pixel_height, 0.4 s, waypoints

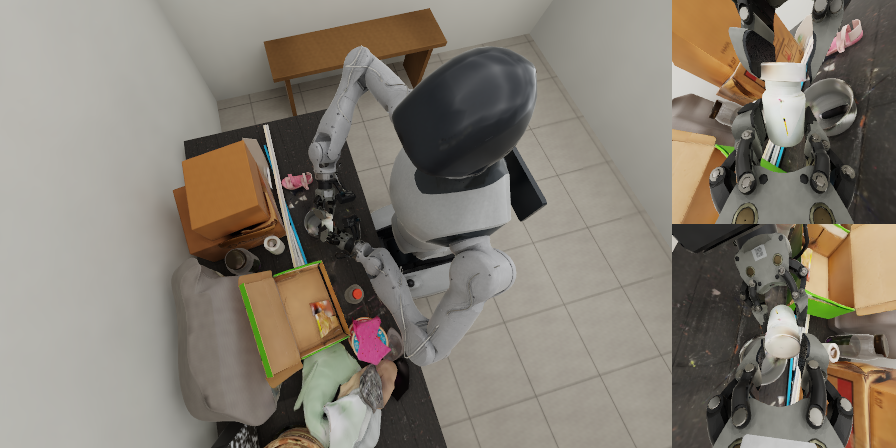R -41 988 336, 2 58 -82, -75 -53 -40, 47. L -46 1022 295, -81 17 57, 52 67 53, 47. Camera 1170, 0 96 29, 100 0 0

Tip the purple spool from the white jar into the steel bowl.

R326209204499499499456 L323230140492499502456
